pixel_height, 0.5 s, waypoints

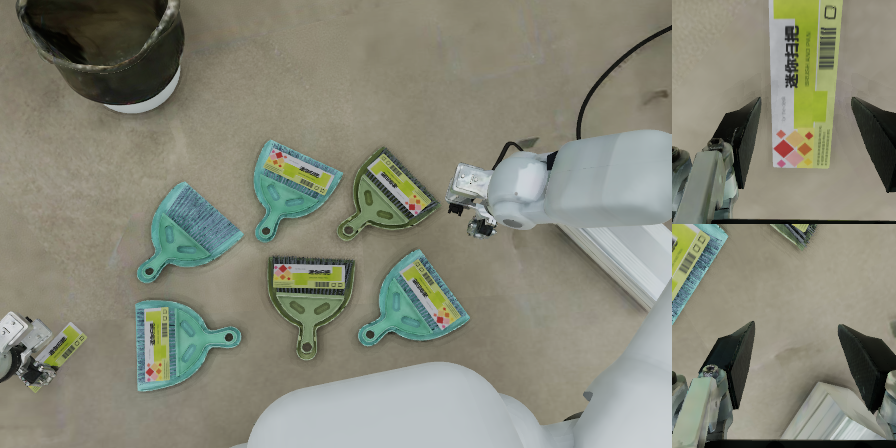R 242 1287 357, -3 98 20, 33 -18 93, 55. L -534 1441 118, 6 99 13, 74 4 -67, 56. Camera 1473, 0 97 25, 100 0 0

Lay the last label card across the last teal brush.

R476208189501500500501 L045359032500500500501
